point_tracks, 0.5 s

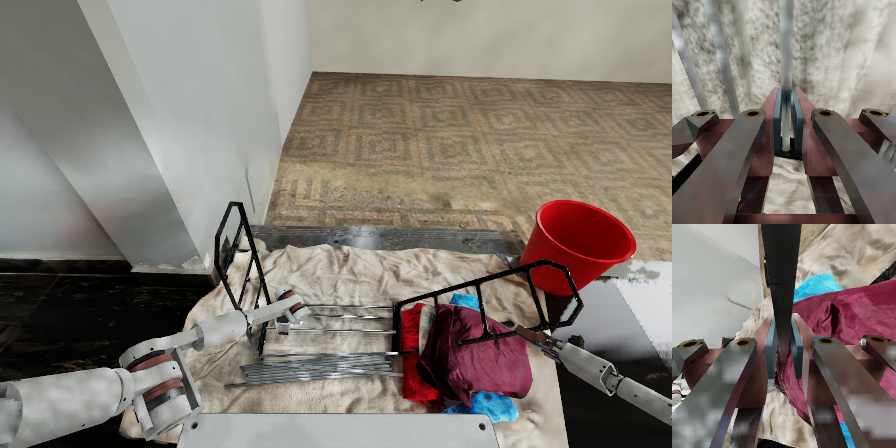R 477 276 812, -40 -20 89, 64 64 43, 11. L -172 350 1075, -12 55 82, -3 83 -56, 8. Base. Camera 1045, 0 -71 -71
0: (574.2, 360.1, 0.705)
1: (521.4, 329.6, 0.806)
2: (526.1, 335.6, 0.819)
10: (284.5, 316.8, 0.976)
11: (284.4, 332.3, 1.067)
12: (285.4, 323.9, 1.083)
base: (0.000, 0.000, 0.000)

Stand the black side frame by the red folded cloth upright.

0: (575.2, 356.0, 0.698)
1: (522.7, 327.5, 0.802)
2: (526.1, 331.3, 0.810)
10: (284.5, 316.8, 0.976)
11: (284.5, 331.1, 1.069)
12: (285.2, 325.1, 1.080)
